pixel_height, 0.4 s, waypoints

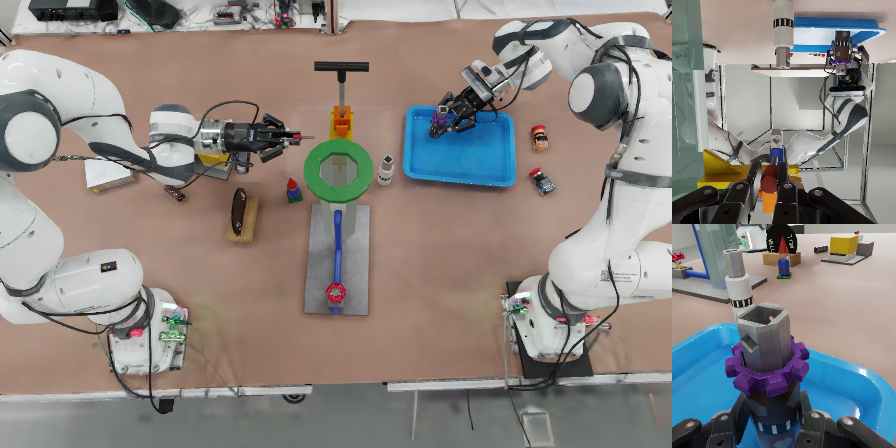R 296 1076 745, -78 48 -40, -45 2 89, 41. L -117 882 582, 100 0 -2, 2 0 100, 14. Camera 1120, -2 93 37, 100 2 0

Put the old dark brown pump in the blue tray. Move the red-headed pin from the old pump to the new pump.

R438127044499500500537 L295137239500500500486
